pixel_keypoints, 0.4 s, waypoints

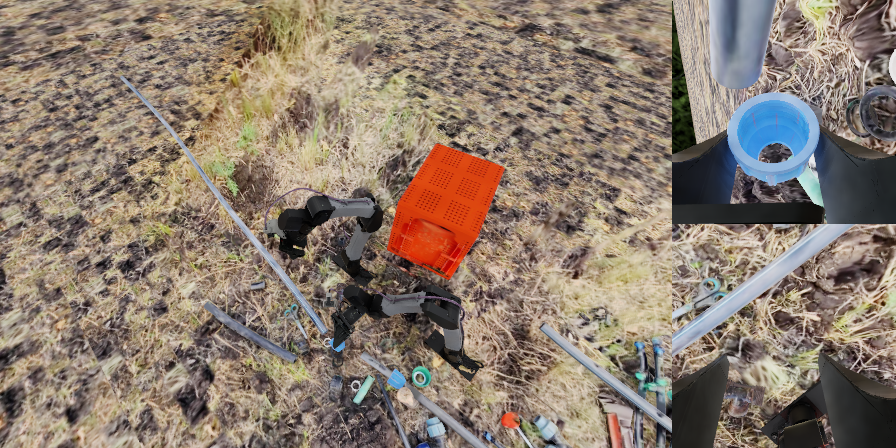R -167 96 1195, -58 52 63, -9 -81 58, 68. L 0 446 1182, -75 66 -2, 15 20 97, 52. Camera 1324, 0 -59 -81

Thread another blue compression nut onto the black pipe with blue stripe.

R473514500456555497456521503 L521644484499681459497679494
